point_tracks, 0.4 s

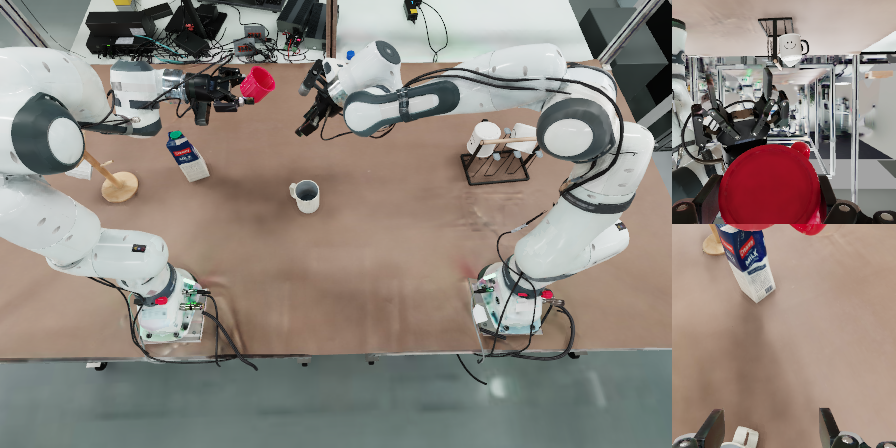R -97 -293 1051, -61 25 75, 28 -81 51, 66. L -230 -371 983, 99 1 10, -4 -91 41, 66. Camera 1127, 1 -41 -91
0: (327.5, 104.6, 0.961)
1: (298.4, 135.0, 1.029)
2: (308.1, 115.6, 1.073)
10: (208.2, 88.1, 0.971)
11: (253.8, 78.7, 1.000)
12: (252.0, 102.0, 0.965)

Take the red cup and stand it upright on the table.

0: (340.1, 88.8, 0.942)
1: (302.0, 118.8, 0.981)
2: (308.2, 92.6, 1.032)
10: (208.2, 88.1, 0.971)
11: (253.4, 83.9, 0.992)
12: (252.4, 96.5, 0.973)
